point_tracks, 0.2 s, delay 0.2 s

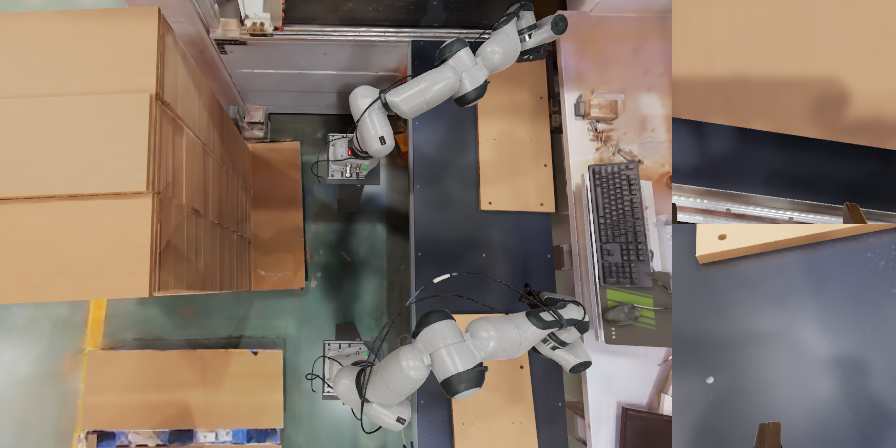R 723 237 1320, 3 -53 85, 98 19 9, 2. L 797 -806 1573, 1 -28 96, -99 10 4, 84. Camera 1513, 0 -15 -99
0: (542.8, 310.2, 1.218)
1: (524.9, 286.3, 1.319)
2: (530.3, 287.2, 1.321)
10: (526.7, 38.8, 1.458)
11: (501.4, 46.3, 1.576)
12: (524.9, 43.4, 1.571)

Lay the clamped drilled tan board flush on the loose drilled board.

0: (544.5, 307.4, 1.246)
1: (523.9, 290.7, 1.359)
2: (529.5, 291.0, 1.360)
10: (523.0, 41.6, 1.501)
11: (499.2, 44.5, 1.614)
12: (521.7, 45.6, 1.613)
